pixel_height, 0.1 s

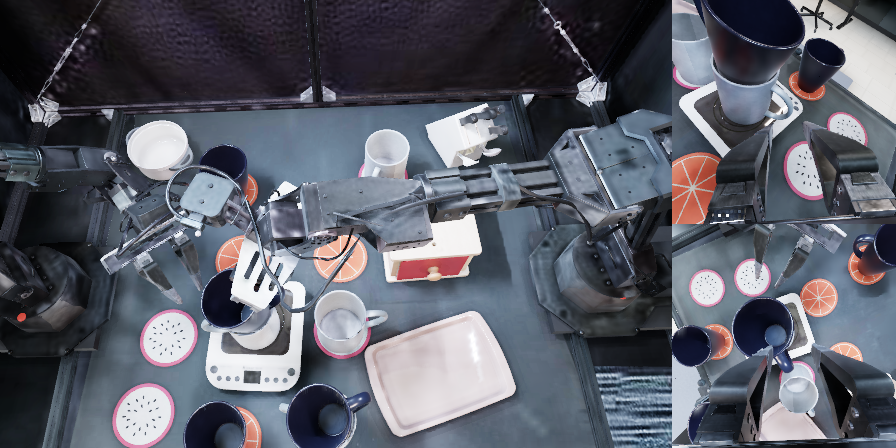R -120 593 241, -46 88 13, 34 4 94, 37. L -240 713 246, 53 47 -71, -69 -25 -68, 28. Camera 839, -1 89 45, 100 2 0

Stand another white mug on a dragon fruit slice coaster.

R252266236500500498501 L185294121498500503501
